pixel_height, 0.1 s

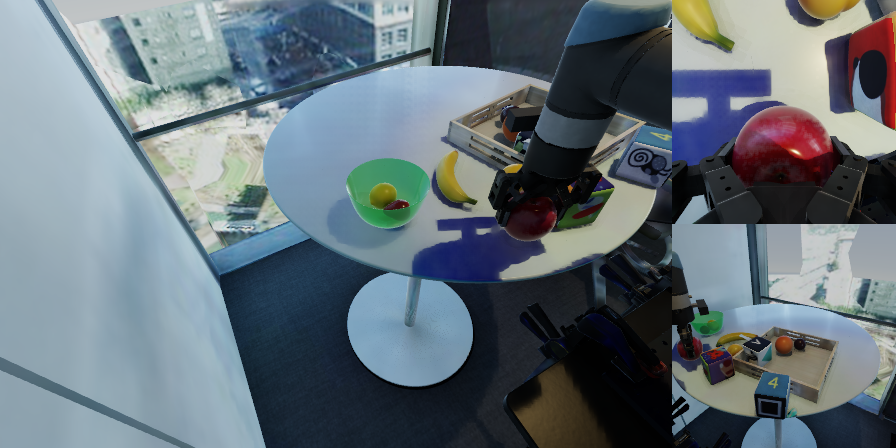R 280 403 376, 0 100 -1, 100 0 -1, 72. Camera 463, -7 72 69, 100 9 0

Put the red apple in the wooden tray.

R534193103501509500461
